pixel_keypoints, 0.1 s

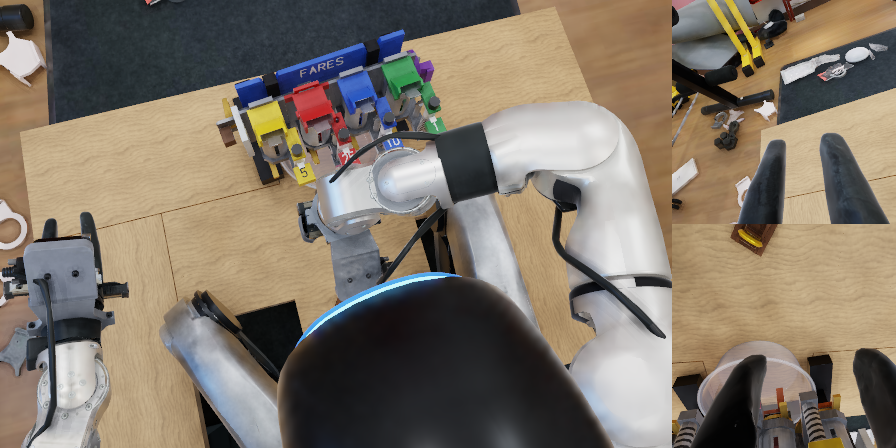R -10 -1 631, -15 14 98, -96 21 -18, 48. L -276 5 529, -28 -84 46, 90 -7 42, 20. Camera 942, 0 -22 -97

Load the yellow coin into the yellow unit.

R513481556524513541476516547 L239671500258505502209509498
